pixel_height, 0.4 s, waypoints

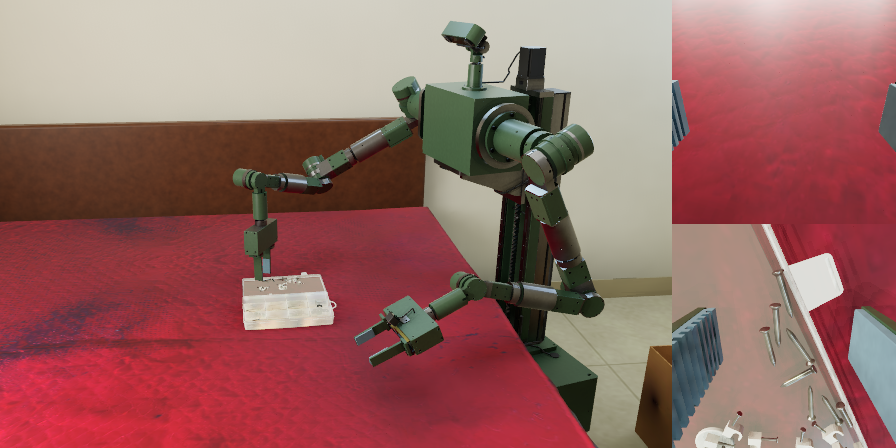R -221 845 1885, 1 100 -8, 29 7 96, 56. L 72 783 1330, -87 38 -31, -33 -1 94, 86. Camera 874, 0 34 94, 100 0 0

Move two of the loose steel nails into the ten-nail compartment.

R262274026500500500444 L368349094500500500500
